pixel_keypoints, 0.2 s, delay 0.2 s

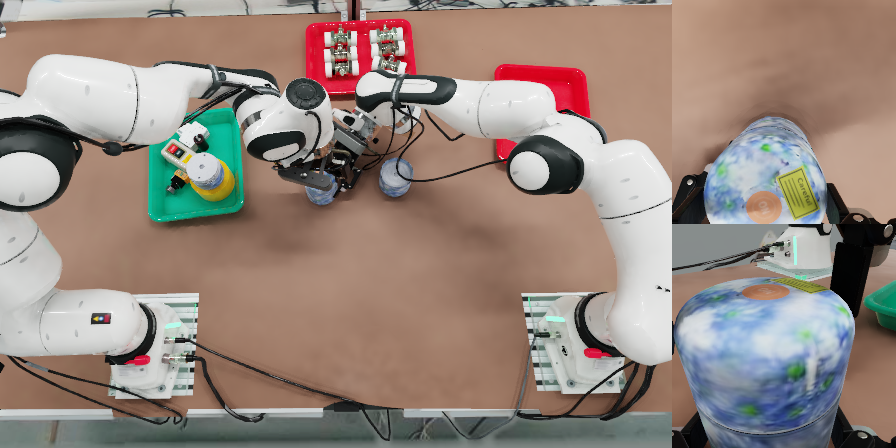R -40 -98 1114, -56 81 18, -78 -59 21, 86. L -40 -126 1044, 4 31 95, -96 -26 13, 89. Camera 1051, -3 -31 -95

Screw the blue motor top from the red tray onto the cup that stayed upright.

R512385501503457500472421502 L463370426448399434490416435
